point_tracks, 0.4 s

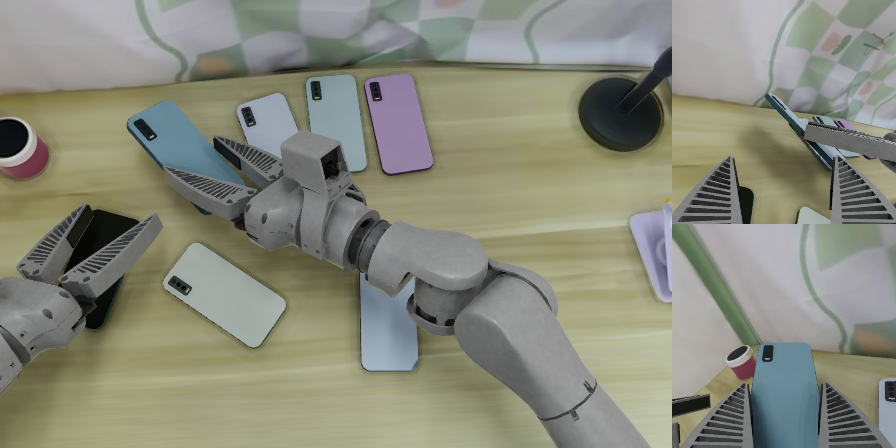R -164 -75 747, -81 -39 45, 59 -51 62, 71. L -249 -3 708, 40 -63 66, 89 12 -44, 94. Camera 773, 3 -32 -95
0: (275.5, 198.1, 0.693)
1: (170.5, 178.8, 0.718)
2: (225.8, 144.9, 0.775)
10: (40.9, 296.2, 0.629)
11: (155.2, 226.9, 0.683)
12: (80.6, 215.5, 0.733)

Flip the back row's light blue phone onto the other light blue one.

0: (305.3, 218.4, 0.682)
1: (201.8, 175.7, 0.693)
2: (243.8, 161.0, 0.752)
10: (64.9, 284.2, 0.622)
11: (176.5, 206.6, 0.649)
12: (117.7, 204.1, 0.725)
